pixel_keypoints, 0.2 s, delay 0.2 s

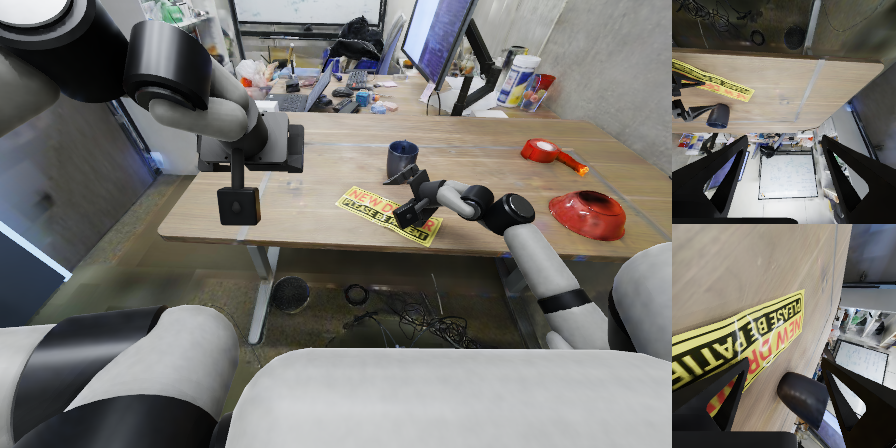R 148 -64 645, -61 1 80, -44 -84 -33, 89. L -113 -91 397, -3 17 99, -100 -1 -3, 89. Camera 472, 1 -69 -72

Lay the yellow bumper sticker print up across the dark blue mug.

R613478474575512478557453475 L401348500
